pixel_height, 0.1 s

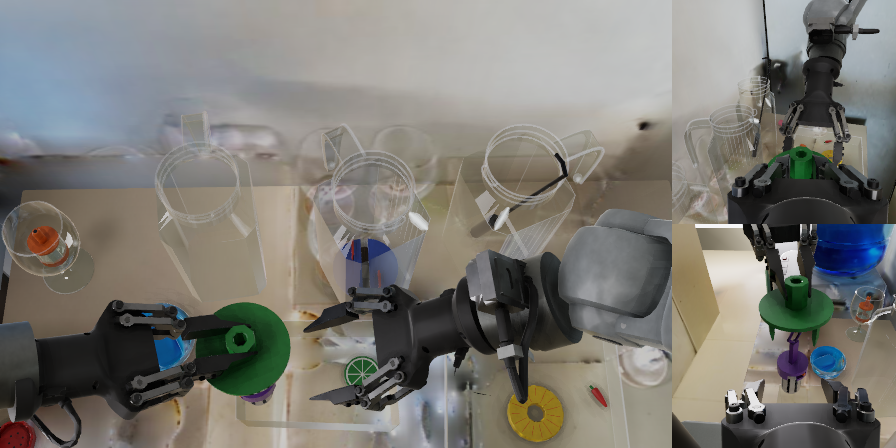R -20 761 187, -78 62 -8, -10 0 99, 67. L -81 678 185, 87 43 26, 28 1 -96, 25. Camera 962, 0 92 40, 100 0 0

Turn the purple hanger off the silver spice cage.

R316363201500500500499 L246351273499500499486
